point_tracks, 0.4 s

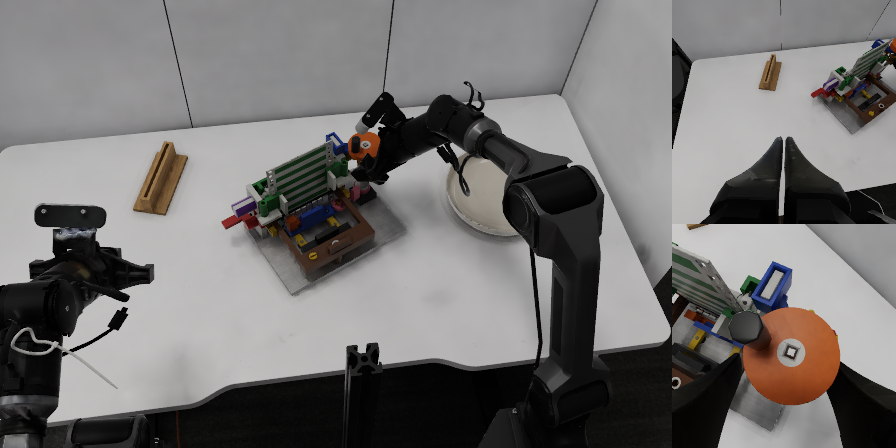R 58 -113 1181, -54 21 81, 52 -68 52, 71. L -292 43 873, 3 -19 98, 100 3 -2, 0. Camera 1039, 0 -57 -82
0: (412.1, 138.8, 1.083)
1: (356.2, 176.4, 1.158)
2: (381.2, 144.0, 1.204)
10: (75.2, 282.5, 0.756)
11: (120.3, 257.1, 0.873)
12: (105.1, 256.6, 0.874)

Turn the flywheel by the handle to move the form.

0: (425.8, 120.5, 1.039)
1: (365.4, 157.2, 1.115)
2: (391.5, 123.4, 1.159)
10: (75.1, 282.6, 0.755)
11: (120.2, 257.1, 0.873)
12: (105.1, 256.7, 0.873)
